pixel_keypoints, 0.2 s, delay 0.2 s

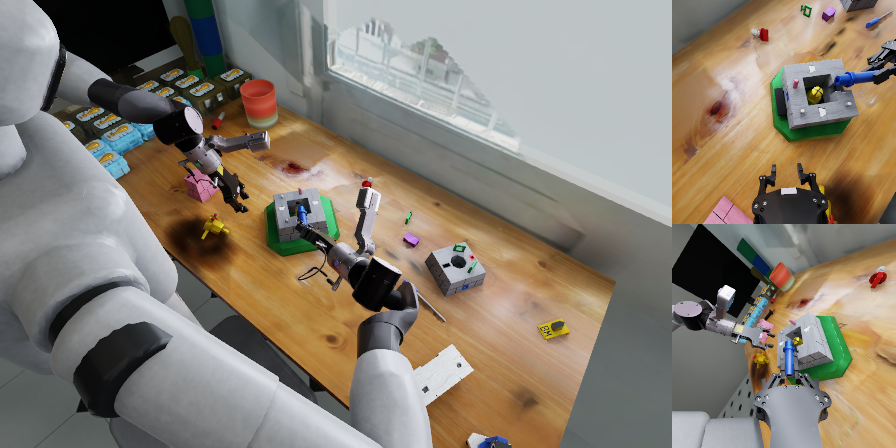R -67 9 811, -54 -38 75, 69 32 65, 16. L -245 -60 935, 34 56 76, 11 78 -62, 41. Camera 735, 0 -62 -78

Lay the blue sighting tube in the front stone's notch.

R499548512467510514474513502 L381420500407481497408451503
